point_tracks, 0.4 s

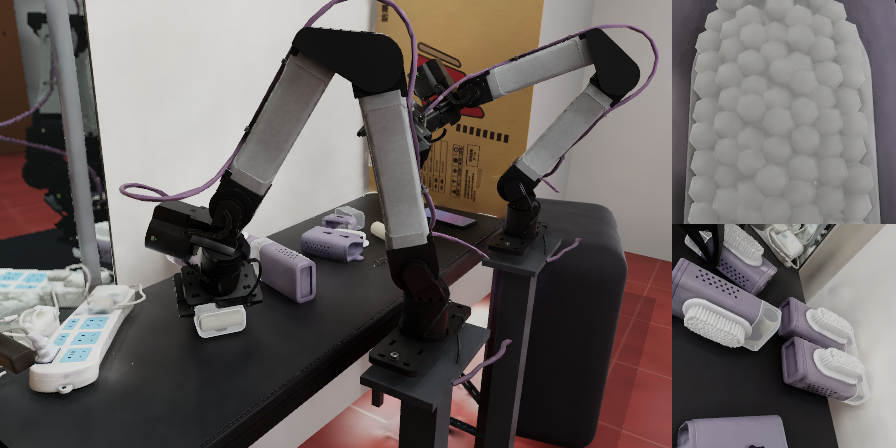R 81 -147 1072, -80 49 -34, -60 -72 36, 89. L -193 133 889, -23 57 79, 93 -12 36, 72. Camera 447, 0 -94 -34
0: (424.6, 121.2, 1.112)
1: (396.2, 167.4, 1.052)
2: (360.9, 129.4, 1.091)
10: (220.5, 269.0, 0.794)
11: (243.9, 301.9, 0.905)
12: (186.3, 312.0, 0.872)

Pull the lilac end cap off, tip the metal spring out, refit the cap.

0: (424.6, 121.3, 1.112)
1: (396.2, 167.5, 1.052)
2: (360.9, 129.4, 1.091)
10: (223.2, 272.6, 0.795)
11: (252.7, 305.2, 0.908)
12: (184.1, 318.1, 0.869)
